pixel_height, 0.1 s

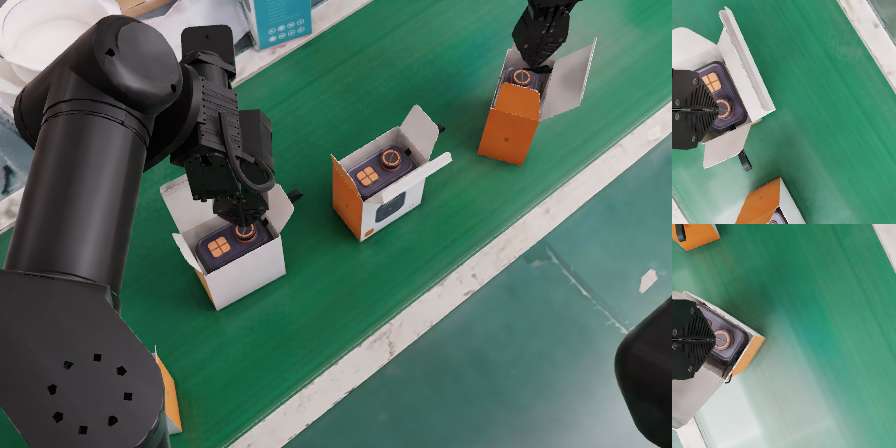R 242 799 635, -1 100 1, 97 1 23, 0. L -103 801 417, -2 100 7, 100 2 9, 0. Camera 954, 0 89 45, 100 0 0

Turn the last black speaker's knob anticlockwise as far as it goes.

R543028202502500501540 L240193199501500500540
